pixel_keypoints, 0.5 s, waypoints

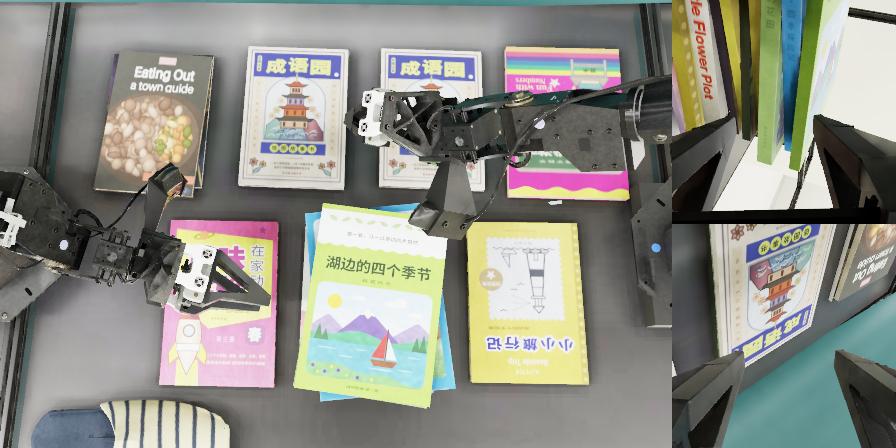R 42 -116 734, -65 -10 76, -75 -10 -66, 50. L -96 84 703, 92 28 26, 34 -26 -90, 42. Camera 809, -2 -25 -97

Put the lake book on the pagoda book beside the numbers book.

R631419419582434441537417459 L311567527416594499413607508
